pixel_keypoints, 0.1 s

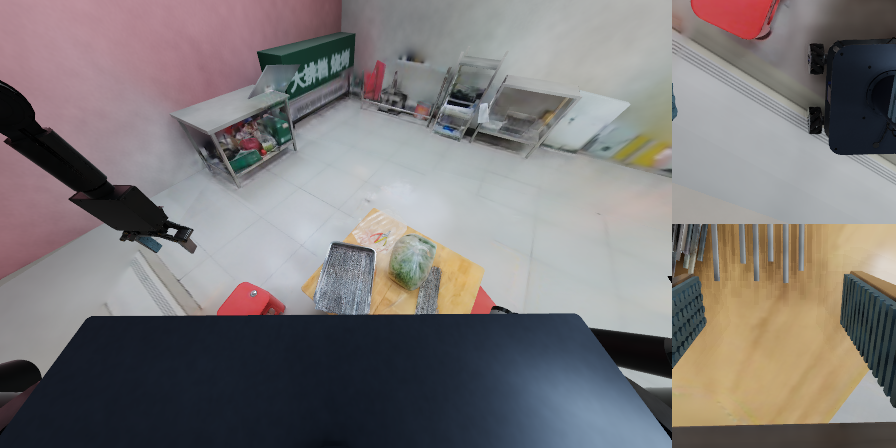R 485 541 850, 2 57 82, 99 11 -9, 59. L -426 69 503, 0 62 78, 100 2 -1, 84. Base. Camera 1035, 0 -61 -79

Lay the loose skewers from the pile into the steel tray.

R617676513596676511611680513 L306496500 B500500500
